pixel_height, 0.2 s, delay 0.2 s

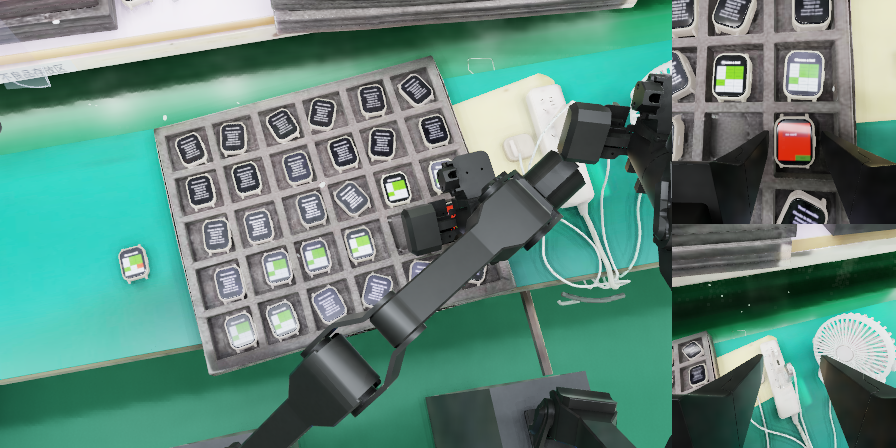R 343 740 327, 11 65 75, 99 -1 -13, 43. L 169 953 271, -17 92 36, 96 7 27, 43. Camera 1012, 0 97 26, 100 0 0

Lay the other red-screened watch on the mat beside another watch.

R636113272500500500501 L455212052500500500502
